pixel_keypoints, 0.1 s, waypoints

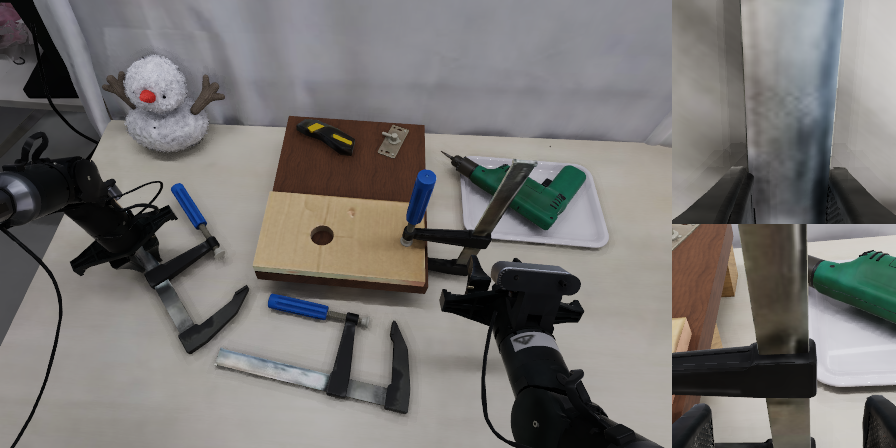R 214 58 557, 6 -56 82, 100 8 -1, 49. L -321 59 705, 8 51 85, 81 -53 24, 25. Camera 664, 0 -53 -85

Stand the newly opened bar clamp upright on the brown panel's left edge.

R686671501630561501685568500 L268484482313533484303543493
